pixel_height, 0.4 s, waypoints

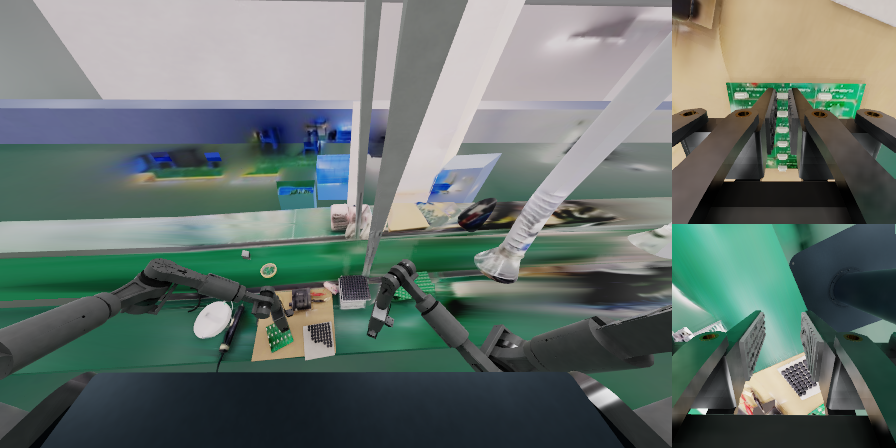R 144 766 255, 0 100 0, -39 0 -92, 29. L -226 932 313, 1 100 -1, 47 -1 -88, 9. Base. Camera 956, 0 68 73, 100 -1 0

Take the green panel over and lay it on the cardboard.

R373328190500500500501 L286326022499500500491 B500500500
